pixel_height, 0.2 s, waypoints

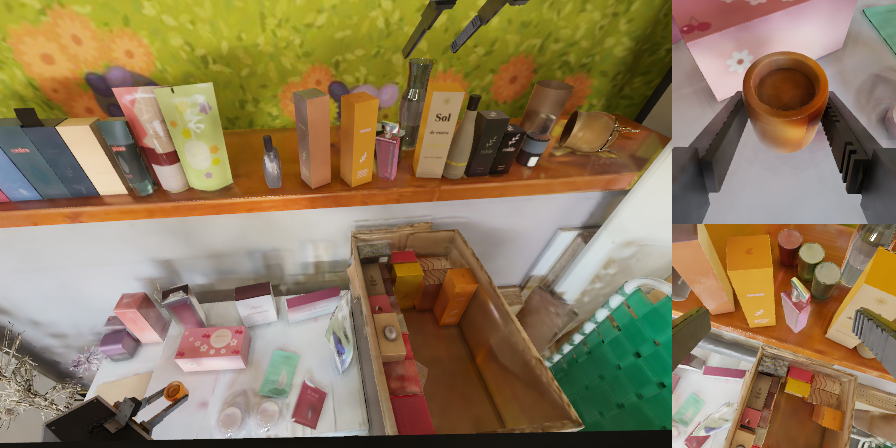R 137 84 467, -26 74 62, 92 0 38, 75. L -330 653 209, 37 59 72, 89 0 -45, 36. Base. Head 0 41. Camera 724, 0 67 75, 100 0 0

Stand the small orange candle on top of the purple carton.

R434045640500500500499 L177389085499500500464 B500500500 E500499
